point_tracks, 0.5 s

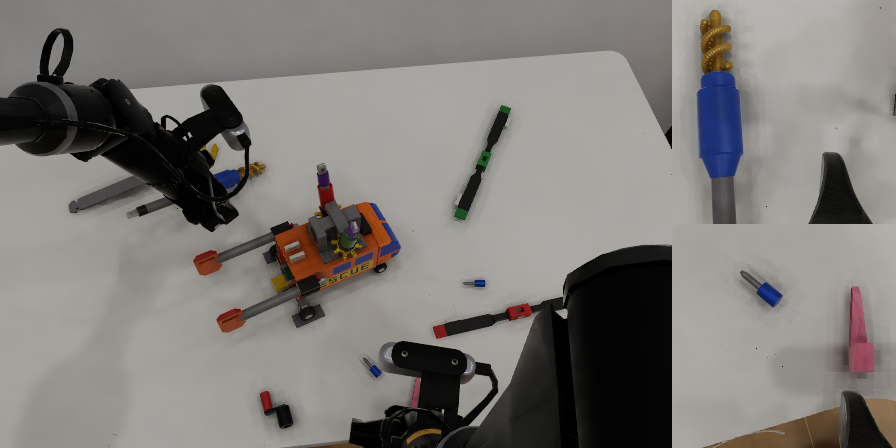R 89 215 643, 5 10 99, 99 15 -6, 27. L -145 -28 743, 34 33 88, 53 71 -47, 38. Camera 718, 0 -51 -86
0: (430.9, 456.5, 0.523)
1: (397.1, 420.7, 0.644)
2: (440.8, 428.1, 0.641)
10: (161.9, 160.1, 0.637)
11: (229.5, 217.6, 0.729)
12: (209.3, 185.7, 0.756)

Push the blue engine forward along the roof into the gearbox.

0: (430.8, 456.3, 0.524)
1: (397.3, 420.8, 0.644)
2: (440.1, 428.0, 0.641)
10: (140.6, 150.7, 0.675)
11: (212.6, 196.3, 0.771)
12: (190.7, 166.6, 0.795)
